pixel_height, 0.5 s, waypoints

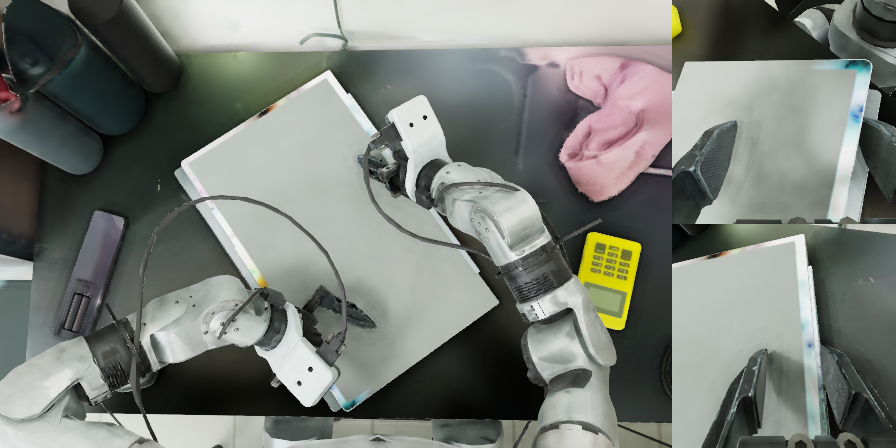R -4 821 218, -60 64 48, 78 34 52, 37. L -40 802 -27, 68 68 -27, -61 31 -73, 82. Camera 847, -6 99 15, 100 6 0

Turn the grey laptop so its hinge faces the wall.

R375152026495500507499 L346354058502505500499
